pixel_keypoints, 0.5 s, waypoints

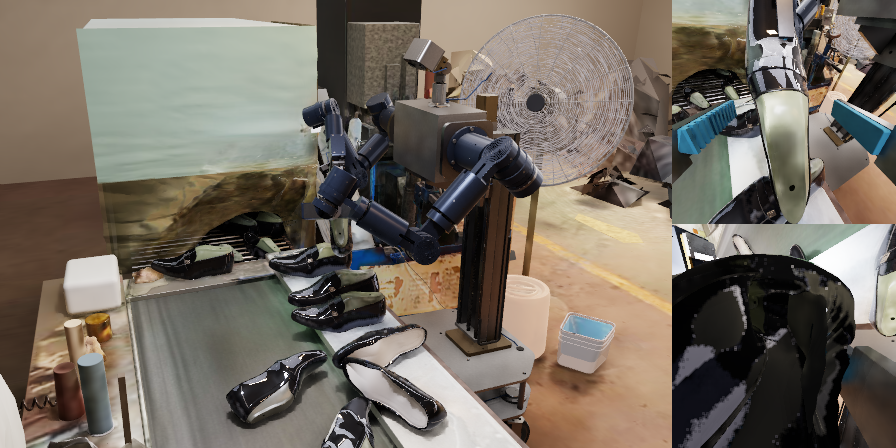R 9 -95 1841, 7 92 -38, -7 38 92, 57. L 5 -32 1750, 11 3 99, 99 -3 -11, 92. Camera 836, 0 -94 -34

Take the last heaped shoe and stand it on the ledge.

R500402500504449510503458490 L498481522522483521484485521
